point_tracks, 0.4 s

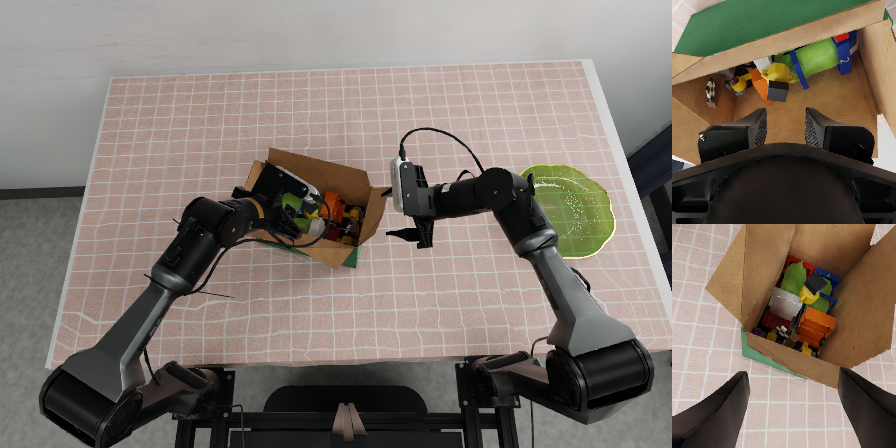R 102 -20 754, -61 15 78, -10 -99 11, 65. L -95 -29 764, 33 -11 94, -82 -53 23, 32. Camera 915, -2 -37 -93
0: (442.9, 201.4, 0.661)
1: (393.2, 236.2, 0.750)
2: (387.8, 191.3, 0.759)
10: (253.0, 214.2, 0.651)
11: (275.5, 201.8, 0.769)
12: (296.9, 215.9, 0.758)

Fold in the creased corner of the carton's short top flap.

0: (429.2, 202.5, 0.678)
1: (383.0, 237.6, 0.766)
2: (377.5, 193.5, 0.777)
10: (228.9, 243.5, 0.621)
11: (257.5, 223.2, 0.735)
12: (267.2, 227.1, 0.731)
